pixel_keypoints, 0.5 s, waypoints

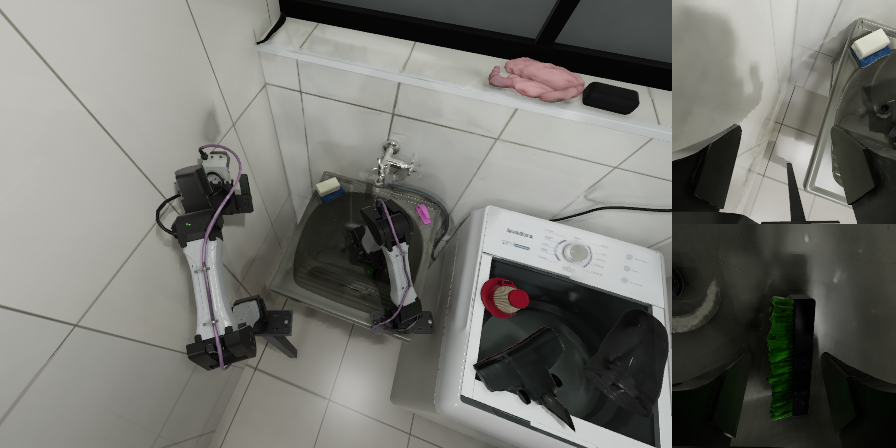R 168 161 1210, 39 11 91, 86 30 -41, 68. L -287 -75 812, 1 -47 89, 100 1 -1, 87. Camera 985, 0 -50 -87

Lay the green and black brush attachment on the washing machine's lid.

R532558500534554494546560507 L382488500417460500379460500
